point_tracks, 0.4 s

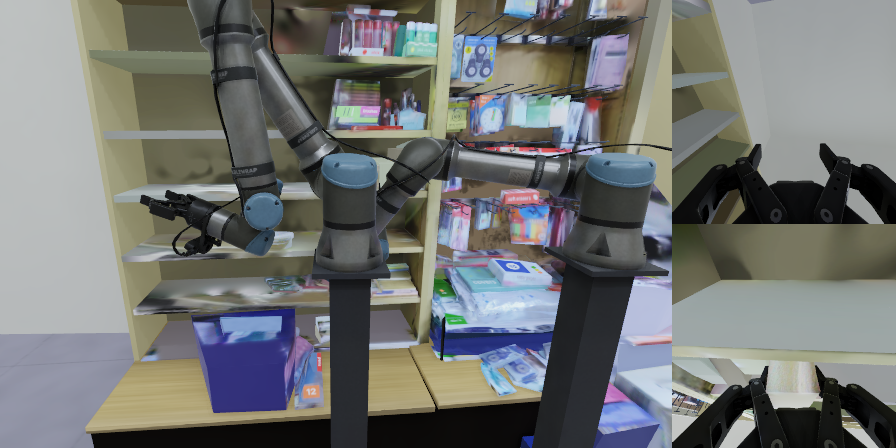R 126 -144 1267, -3 -77 64, -100 1 -4, 64. L -462 -71 854, -93 -36 9, -17 22 -96, 87. Camera 887, 0 -97 -25
0: (372.8, 209.2, 1.190)
1: (380.6, 185.6, 1.268)
2: (358.5, 185.7, 1.265)
10: (196.3, 212.7, 0.844)
11: (138.6, 198.9, 0.803)
12: (167.9, 193.2, 0.906)

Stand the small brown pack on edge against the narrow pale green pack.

0: (373.7, 210.2, 1.192)
1: (376.2, 186.7, 1.270)
2: (364.8, 186.7, 1.269)
10: (196.3, 212.7, 0.844)
11: (138.5, 199.0, 0.803)
12: (167.9, 193.1, 0.906)
